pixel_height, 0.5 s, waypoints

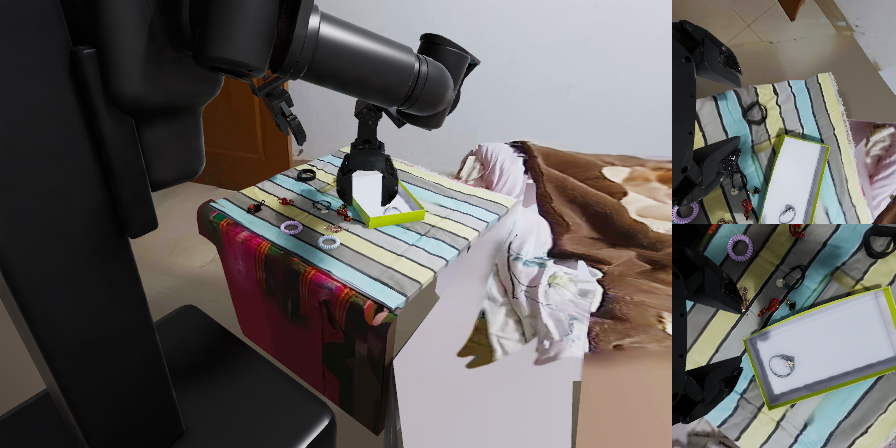R 77 560 963, 3 100 6, 100 -3 -7, 69. L -115 504 1230, 30 94 18, 50 0 -86, 78. Camera 622, 0 54 84, 100 0 0

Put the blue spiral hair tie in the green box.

R327226052493510504501 L295142119500500500499
